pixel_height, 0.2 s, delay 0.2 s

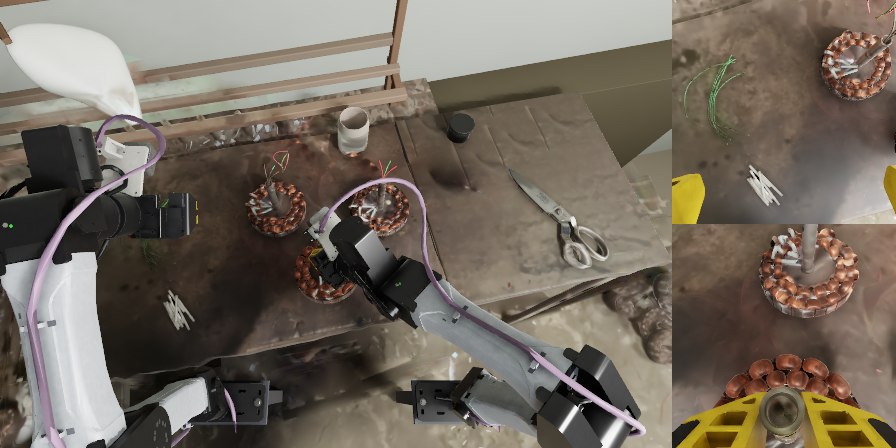R -31 713 250, -54 69 48, 70 6 71, 17. L -289 553 260, 1 88 48, 100 1 -2, 94. Camera 867, -1 92 39, 100 1 0

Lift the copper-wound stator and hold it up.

R332238210499506499483
